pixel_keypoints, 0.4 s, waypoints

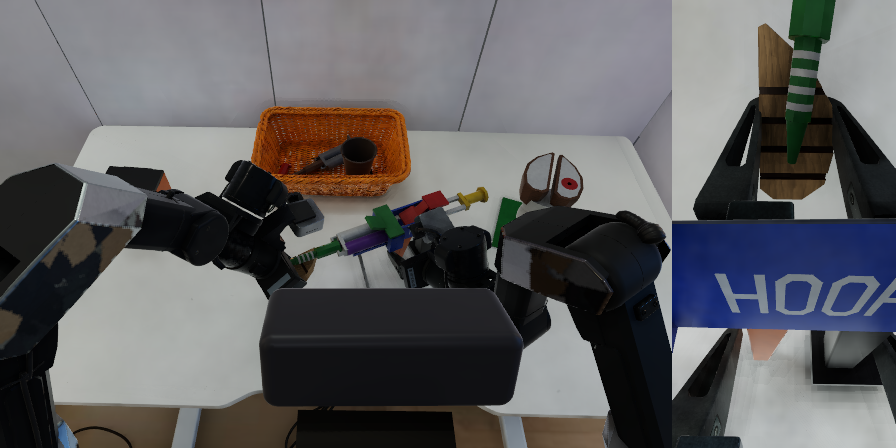R 132 37 785, -33 -38 86, 91 -36 19, 77. L -64 73 697, 43 31 85, 50 70 -51, 41. Camera 694, 0 -59 -80

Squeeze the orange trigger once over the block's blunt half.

R616582501556545503599519499 L416537503469586508455552497
